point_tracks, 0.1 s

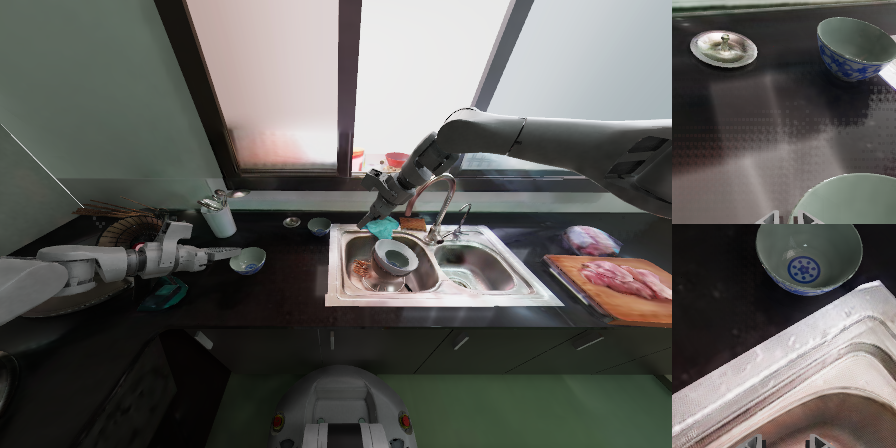R 93 -1 692, -38 47 80, 56 -57 60, 17. L -344 94 650, 48 3 88, 87 13 -48, 4. Base. Camera 615, 0 -78 -62
0: (379.7, 206.0, 0.596)
1: (358.9, 226.7, 0.681)
2: (363.8, 220.9, 0.703)
10: (197.3, 255.0, 0.545)
11: (238.6, 251.9, 0.644)
12: (234.2, 250.5, 0.656)
base: (0.000, 0.000, 0.000)

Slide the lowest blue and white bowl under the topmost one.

0: (382.6, 206.5, 0.597)
1: (361.3, 227.2, 0.681)
2: (366.3, 221.1, 0.705)
10: (197.3, 255.1, 0.545)
11: (238.2, 251.8, 0.645)
12: (234.6, 250.7, 0.655)
